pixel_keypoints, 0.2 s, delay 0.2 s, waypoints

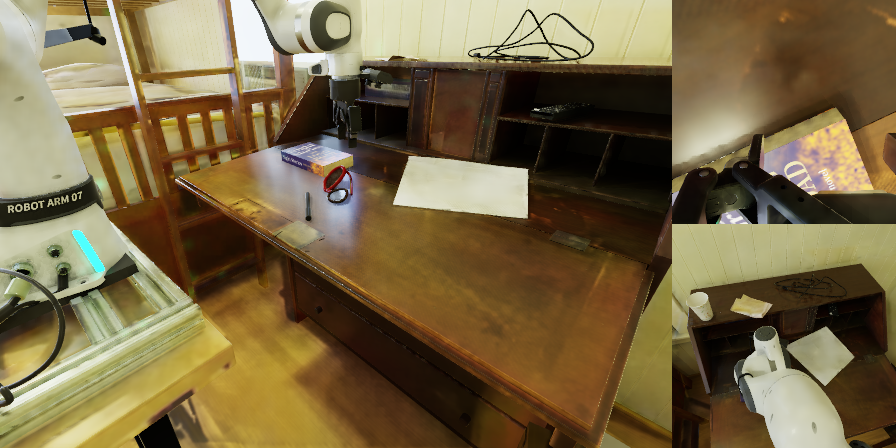R 30 -216 880, 5 87 50, 28 46 -84, 88. Camera 299, -3 -87 -49

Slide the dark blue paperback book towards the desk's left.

R508337528505396525517414528
